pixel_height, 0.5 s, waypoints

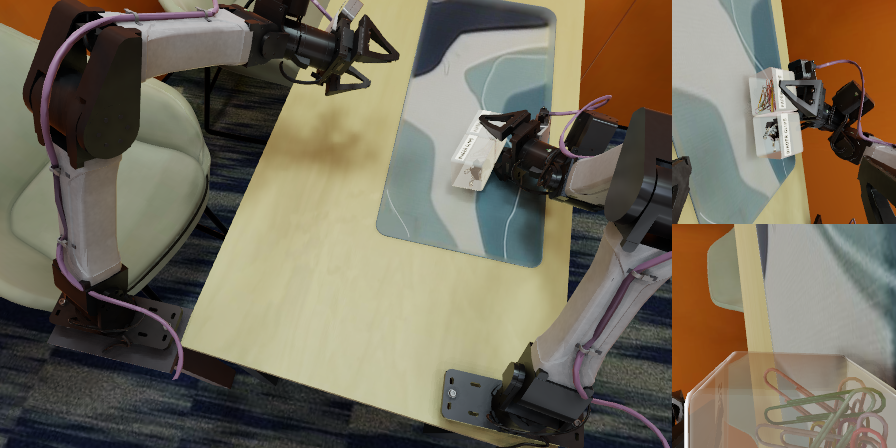R 287 660 509, -60 35 72, 28 94 -22, 68. L 69 532 545, 91 40 2, 39 -88 -26, 90. Camera 707, 0 90 44, 100 0 0

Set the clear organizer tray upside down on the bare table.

R475134038472497444459 L360074173497500512501
